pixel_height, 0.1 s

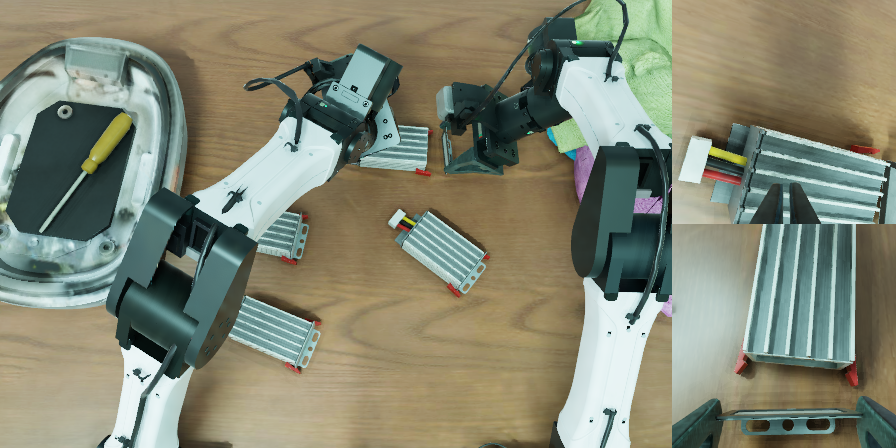R 171 869 425, -67 74 -2, -2 1 100, 64. L 51 840 435, 23 85 46, 91 -36 20, 4. Camera 906, 1 94 33, 100 -1 0

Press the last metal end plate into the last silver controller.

R451146037500500500486 L368132063499500499499
